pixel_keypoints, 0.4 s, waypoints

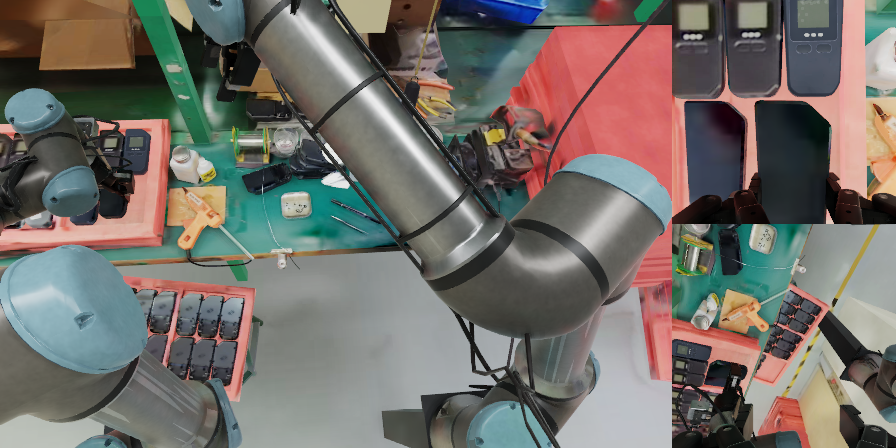R -169 -204 646, -43 63 65, 43 78 -46, 72. L -477 -58 977, -6 37 93, 100 -3 7, 53. Camera 1035, 5 -38 -92

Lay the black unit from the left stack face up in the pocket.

R406167500372256502393320499 L262429531292467526278467529
